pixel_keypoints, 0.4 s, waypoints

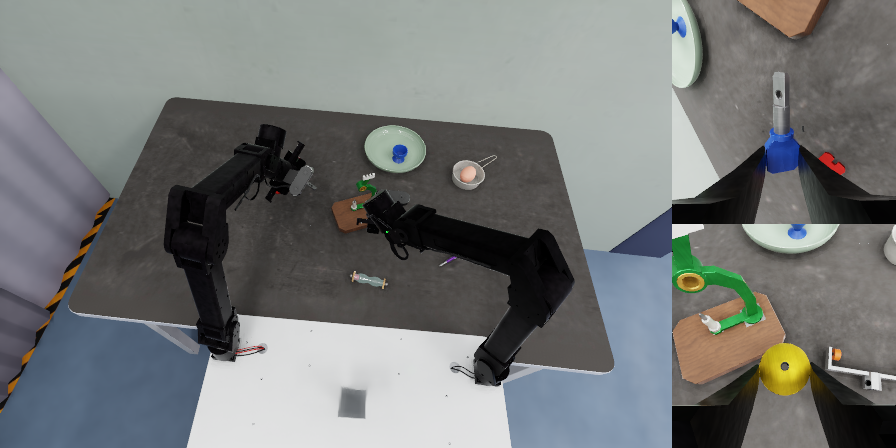R 141 -9 965, 6 -14 99, 99 11 -5, 44. L -107 -130 1020, 34 5 94, -54 83 15, 27. Camera 911, 1 -52 -86

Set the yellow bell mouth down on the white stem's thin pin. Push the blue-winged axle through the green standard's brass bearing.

R532491509524481508541485508 L439402509465415498470404496
